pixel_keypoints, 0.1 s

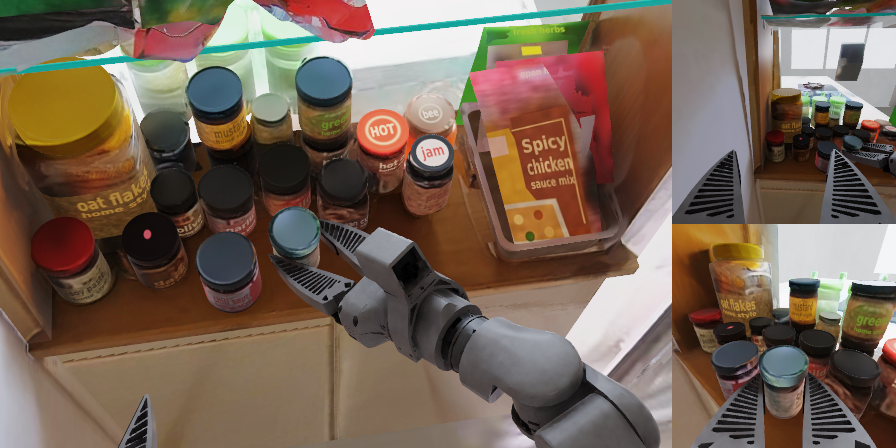R -41 25 937, -66 -34 67, 68 -64 35, 53. L -217 164 667, -19 -64 74, 98 -17 10, 119. Camera 903, 0 -47 -88

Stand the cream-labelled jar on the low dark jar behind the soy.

R540562451452517461472488447
